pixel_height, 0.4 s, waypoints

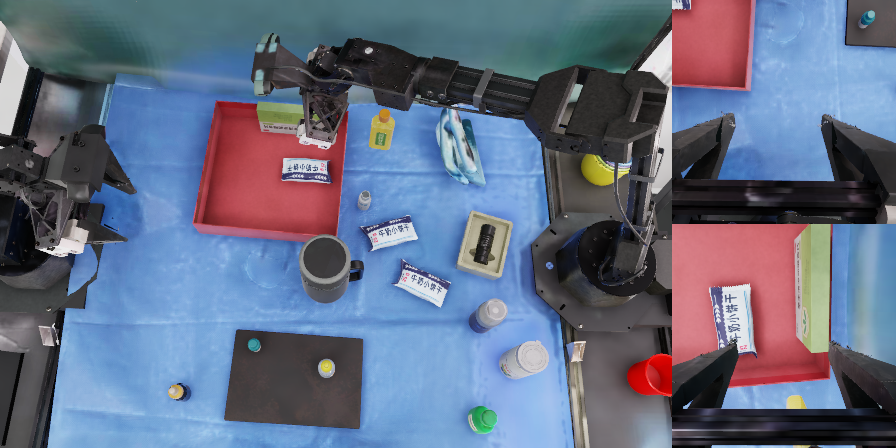R -37 807 499, -31 93 17, 12 -14 98, 66. L -282 706 282, 52 85 -1, -4 2 -100, 64. Camera 942, 1 94 35, 100 -1 0

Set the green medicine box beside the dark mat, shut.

R298106118504497505501 L123213236500500500501
